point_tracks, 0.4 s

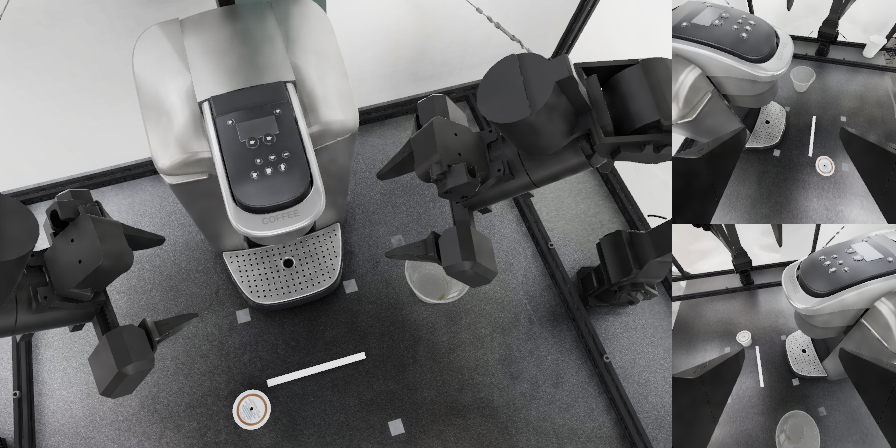R 58 -12 556, -77 32 55, -6 -90 44, 86. L -165 55 534, 67 -4 74, 47 80 -38, 86. Camera 813, 0 -43 -90
0: (502.6, 168.3, 0.491)
1: (398.1, 259.9, 0.533)
2: (387.3, 168.3, 0.580)
10: (37.5, 297.1, 0.445)
11: (188.7, 326.0, 0.514)
12: (150.4, 236.2, 0.554)

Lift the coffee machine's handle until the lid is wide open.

0: (495.3, 190.6, 0.491)
1: (385.1, 248.3, 0.547)
2: (377.8, 197.5, 0.561)
